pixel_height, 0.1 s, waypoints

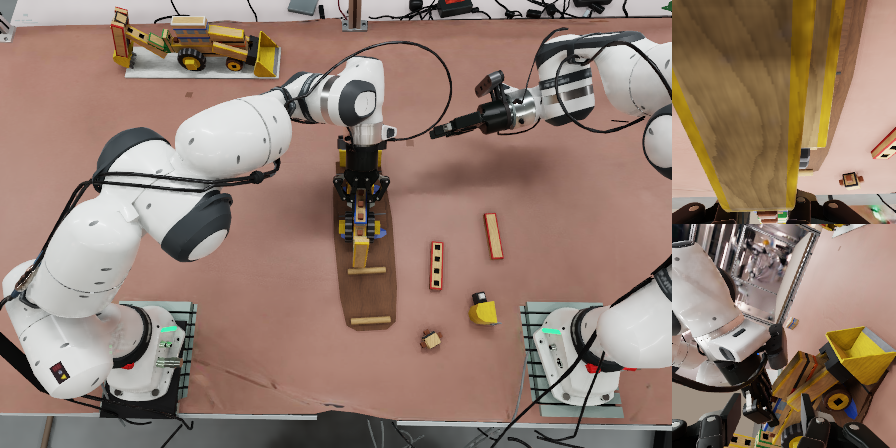R 223 876 523, -97 12 -22, 4 94 35, 53. L 37 940 343, -1 71 -71, 100 -1 -3, 32. Camera 1057, -2 95 31, 100 3 0

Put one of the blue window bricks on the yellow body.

R435133181501500500499 L361209118501500499512
